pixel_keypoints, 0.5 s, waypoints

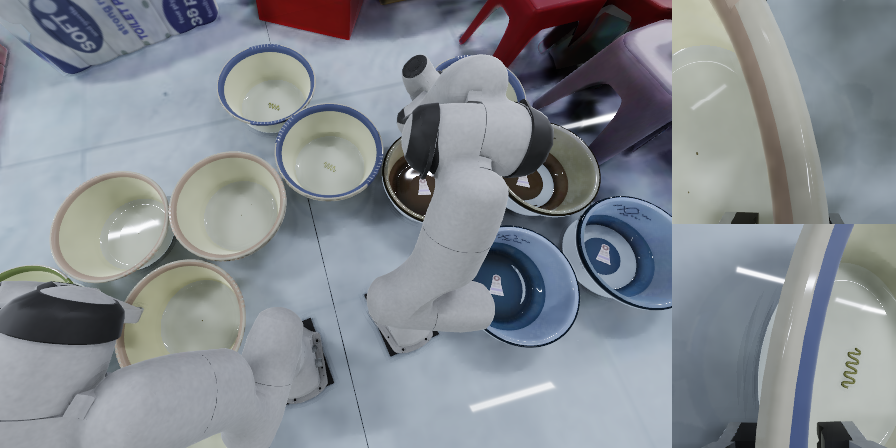R 350 -405 968, 49 7 87, 80 -42 -42, 22. L -587 248 782, 38 34 86, -90 -10 43, 20. Camera 926, 0 -28 -96

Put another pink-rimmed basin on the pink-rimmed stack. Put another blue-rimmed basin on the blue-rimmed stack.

R590308498594334494600329503 L253621501298625496302628507
